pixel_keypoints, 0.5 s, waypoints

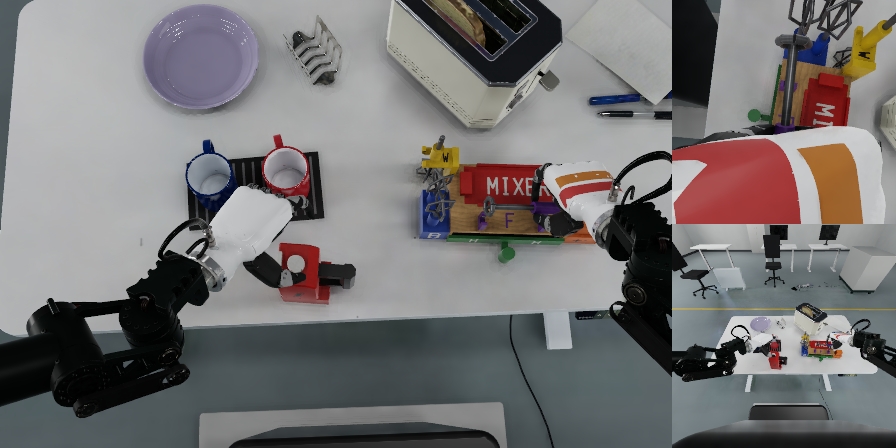R 281 -21 967, -43 22 88, -13 -97 18, 15, tips -49 112 194, -57 150 212, -55 106 159, -75 108 152, -96 111 146. L -42 26 901, 78 26 57, 17 -96 21, 73, tips 32 91 188, 35 193 196, 42 129 142, 58 138 132, 77 146 123. Camera 1075, 0 -26 -97

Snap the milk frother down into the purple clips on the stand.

R732458520687493529685472526t500500500i500500500 L389510493462491515445599518t500500500i500500500r500500500
